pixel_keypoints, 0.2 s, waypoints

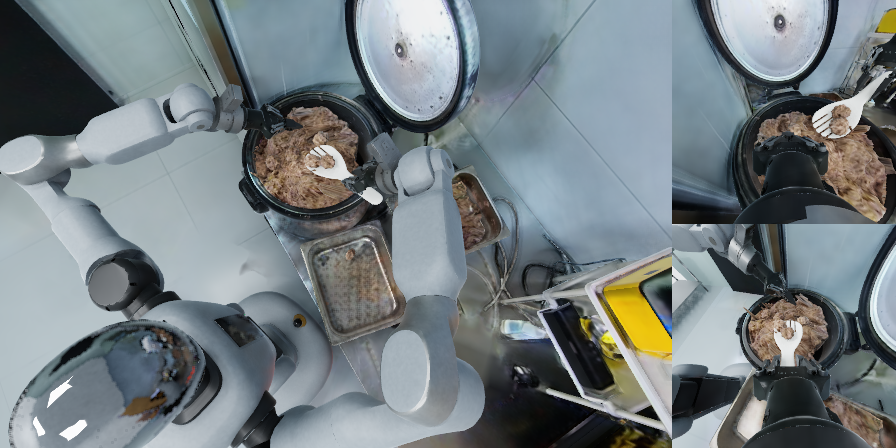R 31 -118 923, -43 -10 90, 72 -65 27, 35. L -98 -271 1019, 78 -4 63, 25 94 -25, 0. Camera 1219, 0 -27 -96

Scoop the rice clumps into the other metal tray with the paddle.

R546418506517426509523418499 L429345505469358505467349505
